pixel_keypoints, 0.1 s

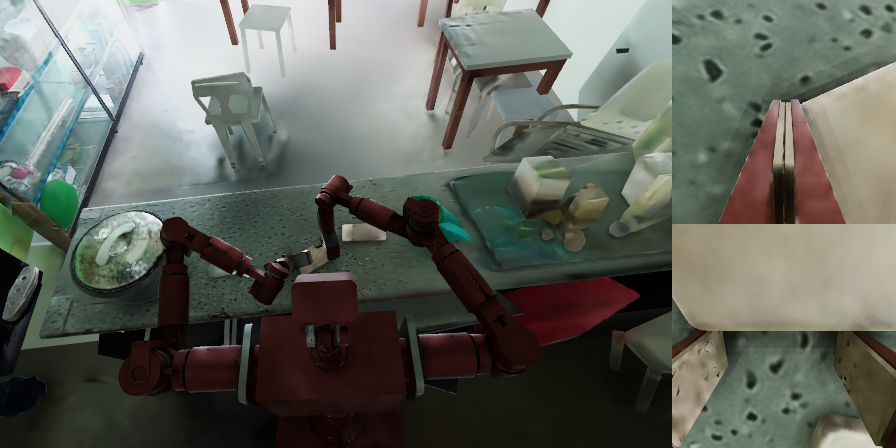R -21 94 1263, 4 55 83, -25 -80 54, 52. L -147 126 1242, 2 0 100, 95 -30 -2, 0. Camera 1124, -2 -55 -84

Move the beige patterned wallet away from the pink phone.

R495509493500550491494521496 L449559493458552493452555493
